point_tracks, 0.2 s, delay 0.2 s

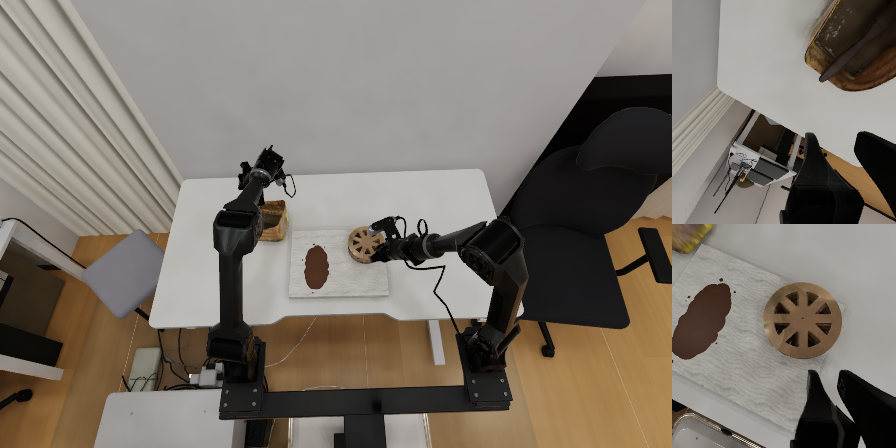R 148 79 1115, -21 8 97, 90 -37 23, 22. L -292 -99 1165, -52 35 78, 41 90 -14, 37. Camera 1166, -3 -51 -86
0: (398.9, 249.2, 0.998)
1: (378.2, 252.4, 1.111)
2: (389.9, 247.1, 1.120)
10: (258.4, 176.4, 1.071)
11: (248.7, 201.4, 1.161)
12: (242.1, 185.5, 1.169)

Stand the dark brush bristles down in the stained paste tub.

0: (398.9, 249.2, 0.998)
1: (378.2, 252.3, 1.111)
2: (389.9, 247.1, 1.120)
10: (254.3, 176.2, 1.080)
11: (251.1, 201.6, 1.176)
12: (238.7, 188.9, 1.176)
